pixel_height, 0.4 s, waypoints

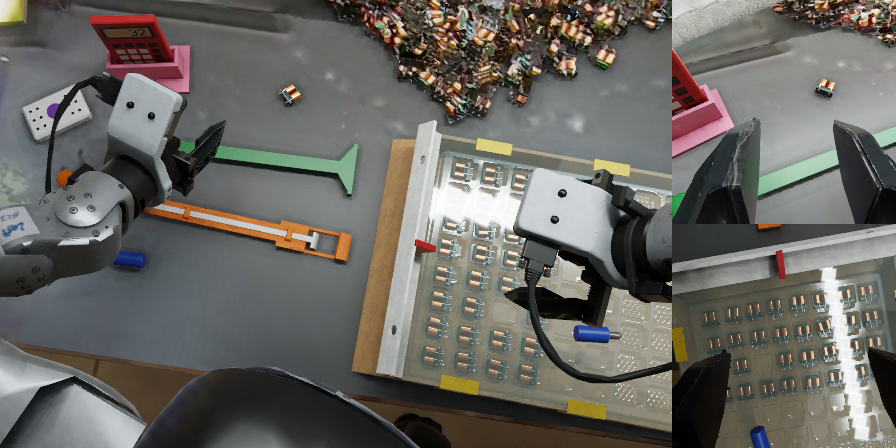R 164 582 116, -47 87 16, 33 1 94, 79. L -131 631 253, 41 52 75, 88 -1 -47, 40. Camera 724, 0 97 23, 100 0 0

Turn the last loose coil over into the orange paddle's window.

R530249142500500500501 L248098080481445500501
